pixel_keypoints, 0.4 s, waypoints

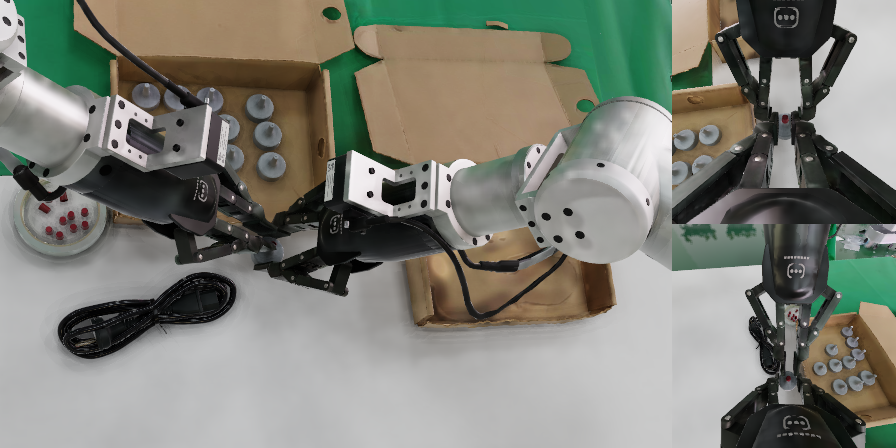R -66 28 827, -71 18 68, 7 -94 33, 31. L -75 11 785, 50 31 81, -7 94 -33, 12. Camera 865, 26 -30 -92

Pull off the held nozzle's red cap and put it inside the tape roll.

R520508500436553506437525494 L354464521430545519433505517
